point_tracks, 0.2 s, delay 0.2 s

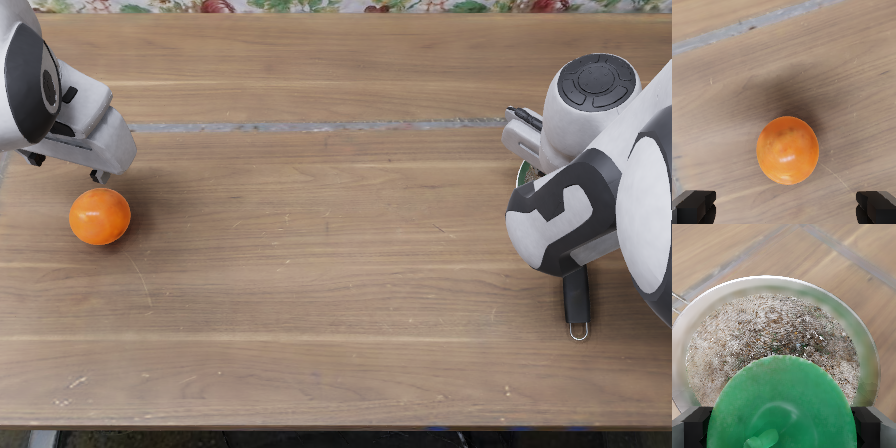R 313 -50 874, 24 30 92, 72 59 -38, 70. L -329 -72 799, 0 53 85, 95 25 -16, 76. Camera 796, 0 -53 -85
0: (578.7, 150.8, 0.763)
1: (541.6, 168.0, 0.891)
2: (599.2, 206.3, 0.857)
10: (27.6, 96.4, 0.697)
11: (102.1, 174.3, 0.791)
12: (32.6, 155.6, 0.807)

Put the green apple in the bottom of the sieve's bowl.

0: (572.1, 153.0, 0.793)
1: (539.2, 168.7, 0.921)
2: (592.5, 205.6, 0.887)
10: (27.6, 96.7, 0.697)
11: (102.9, 174.8, 0.791)
12: (31.8, 155.6, 0.807)
